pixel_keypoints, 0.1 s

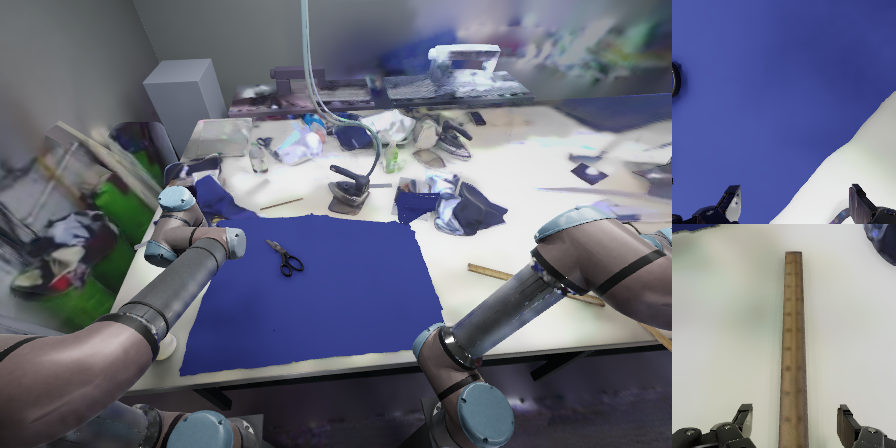R 770 190 1020, -42 48 77, 35 -69 63, 70. L -411 109 989, -5 56 83, -79 49 -37, 87. Camera 969, -2 -67 -74

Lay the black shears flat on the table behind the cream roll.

R760563500724599500721567500 L406505600399547587428523585
